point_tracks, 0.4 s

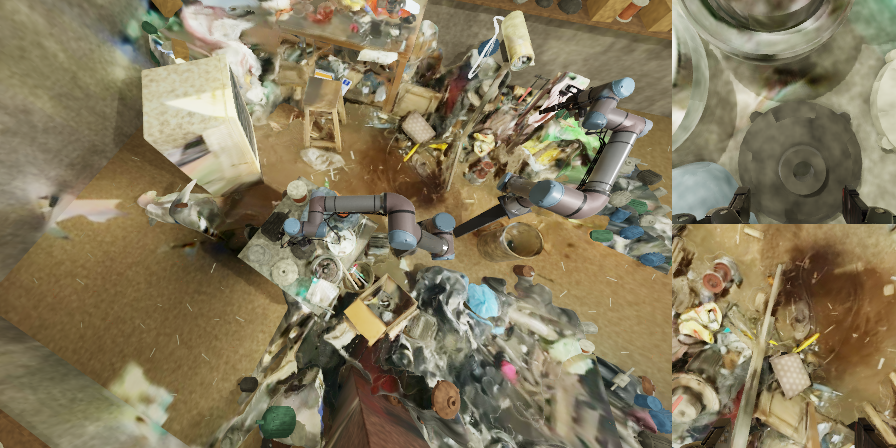R 1116 -603 1247, -14 -18 97, -95 30 -8, 88. L -199 98 1353, 0 29 96, -83 53 -16, 70. Camera 1449, 0 -28 -96
0: (571.8, 103.0, 1.130)
1: (555.3, 107.7, 1.252)
2: (537.5, 113.0, 1.242)
10: (298.2, 236.1, 1.238)
11: (294.8, 245.3, 1.346)
12: (308.1, 236.8, 1.360)

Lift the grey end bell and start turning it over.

10: (295.7, 235.6, 1.248)
11: (292.5, 244.8, 1.356)
12: (305.8, 236.4, 1.370)
